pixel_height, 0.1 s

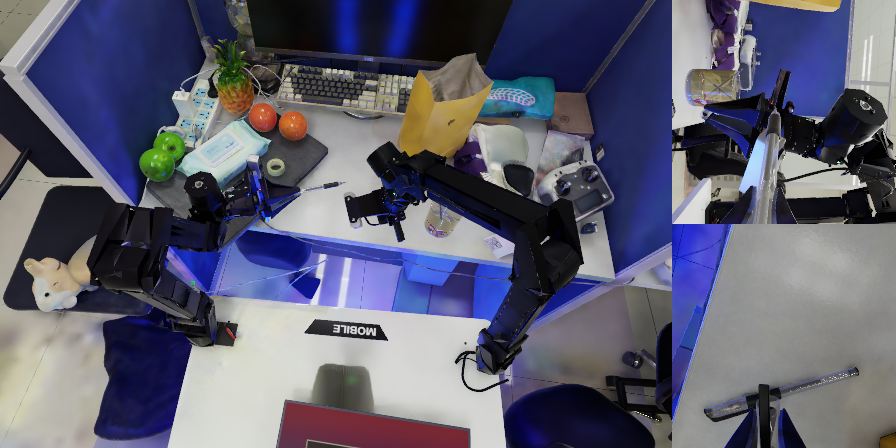R 118 801 462, -14 96 24, -24 -26 94, 10. L -80 716 461, 97 0 24, -2 -100 5, 8. Camera 894, 1 88 47, 100 -1 0

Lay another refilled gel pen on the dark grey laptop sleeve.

R381220063480500496490 L294193178564500516492
